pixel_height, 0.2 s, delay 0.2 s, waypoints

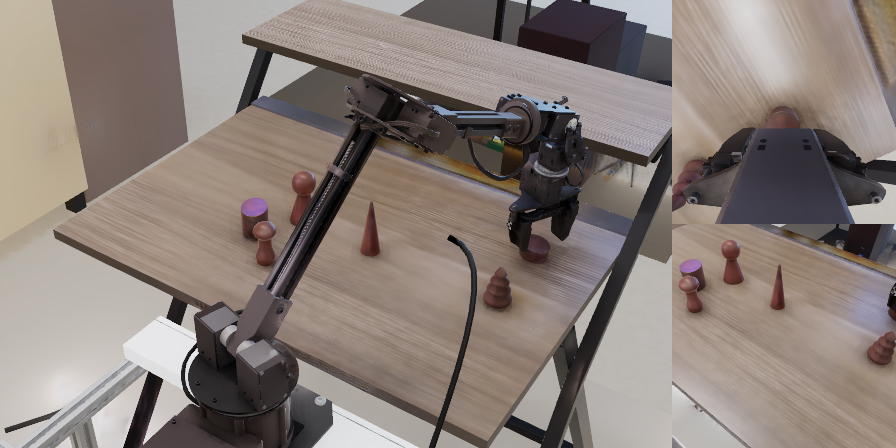R 253 647 875, 0 100 1, 90 0 44, 49. Camera 680, 0 59 81, 100 0 0

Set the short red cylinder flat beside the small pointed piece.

R539234033500500500501
